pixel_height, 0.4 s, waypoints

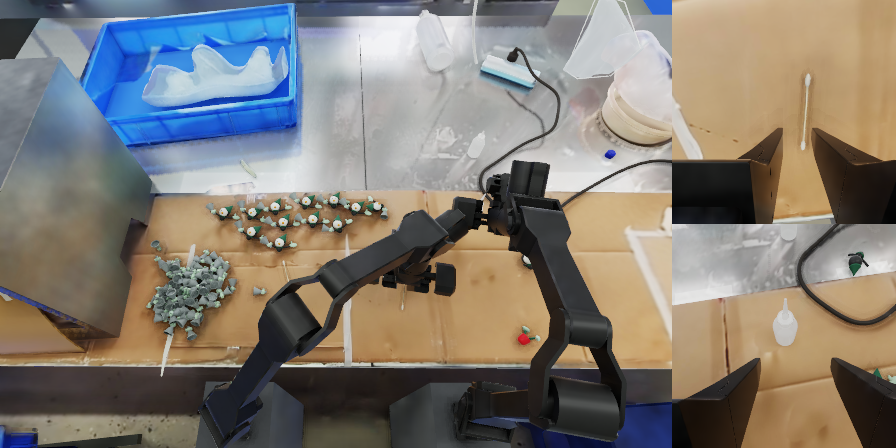R 322 700 404, 11 82 56, 98 -1 -18, 54. L 136 784 279, 0 100 0, 99 0 -17, 21. Camera 833, -1 87 48, 100 1 0

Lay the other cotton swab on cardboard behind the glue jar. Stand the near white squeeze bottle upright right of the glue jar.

R487212133500496500499 L407286048500501500499
